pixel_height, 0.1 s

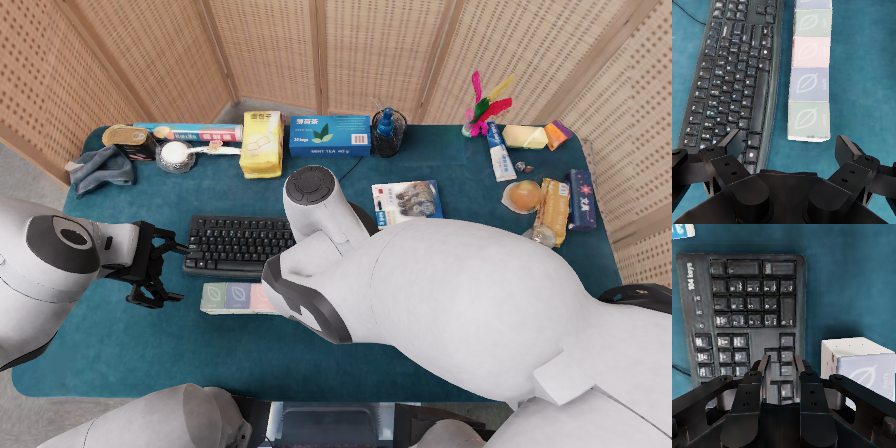R -35 767 239, 1 100 0, -3 0 -100, 21. L -312 708 184, 46 89 1, 0 1 -100, 85. Camera 856, -1 92 38, 100 1 0

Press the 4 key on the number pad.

R331251086500500501479 L182275147499500501500
